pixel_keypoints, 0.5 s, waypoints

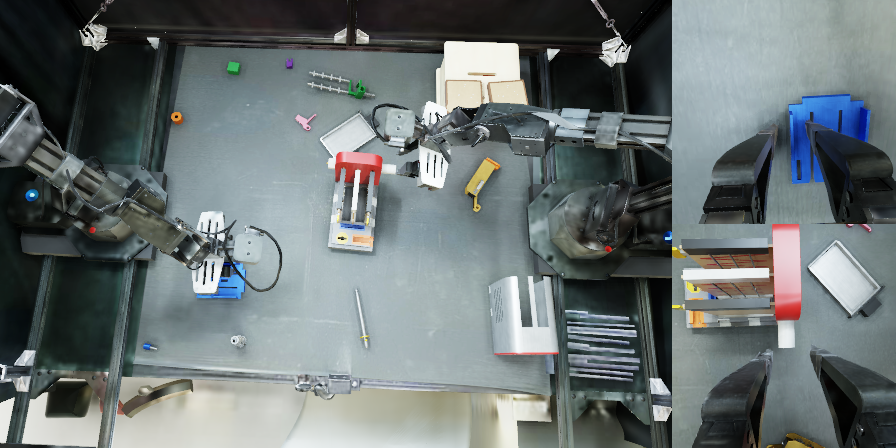R 123 -116 966, -50 17 85, 11 -96 26, 31. L -213 78 1032, 27 26 92, -3 96 -27, 24. Camera 1035, -1 -26 -97

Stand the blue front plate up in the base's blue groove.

R607380500564430499566388501 L367539506396572506397545505
